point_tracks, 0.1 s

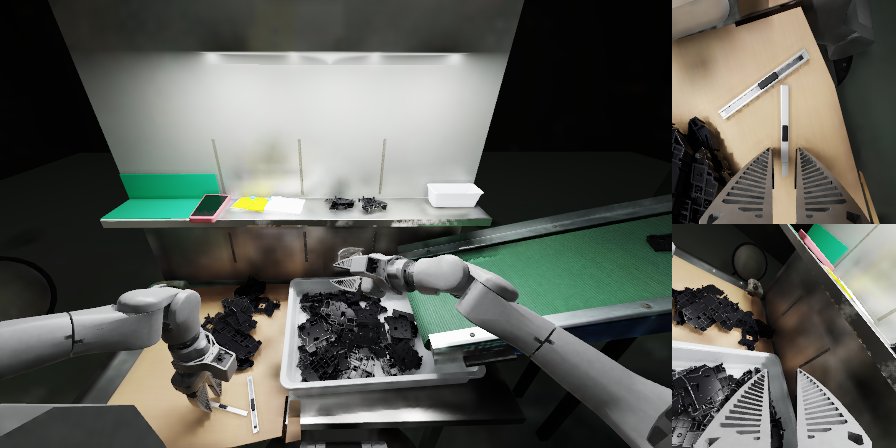R 5 138 756, -65 12 75, 20 -93 32, 35. L -313 444 685, -1 86 50, -24 49 -84, 29. Base. Camera 759, 0 -86 -51
0: (369.6, 274.6, 0.665)
1: (335.8, 283.4, 0.747)
2: (339.7, 264.1, 0.765)
10: (200.6, 371.9, 0.625)
11: (205.9, 410.2, 0.664)
12: (218.1, 390.0, 0.706)
base: (0.000, 0.000, 0.000)

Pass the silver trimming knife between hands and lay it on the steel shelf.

0: (369.6, 274.6, 0.665)
1: (335.8, 283.5, 0.747)
2: (339.8, 263.9, 0.765)
10: (201.4, 375.4, 0.625)
11: (206.4, 413.9, 0.663)
12: (218.8, 393.4, 0.705)
